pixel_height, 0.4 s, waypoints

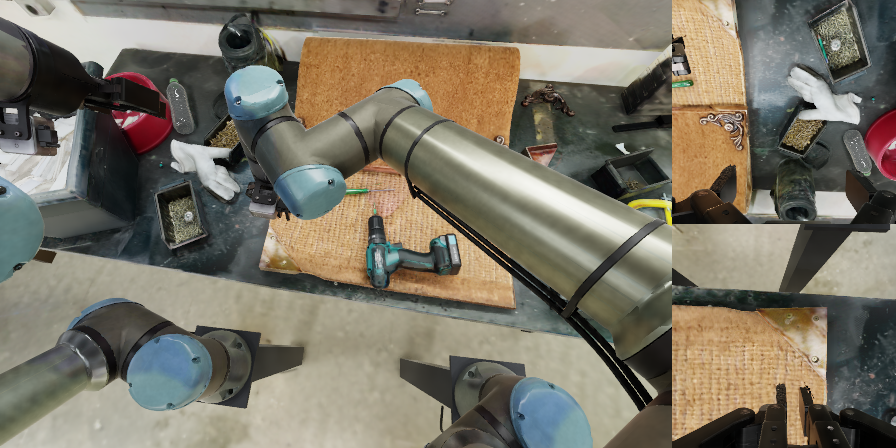R -140 574 270, -10 99 -6, -99 -10 14, 13. L -326 338 339, 6 88 48, -99 0 12, 87. Camera 767, -5 92 38, 100 5 0

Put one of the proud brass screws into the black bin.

R271225119498500501501
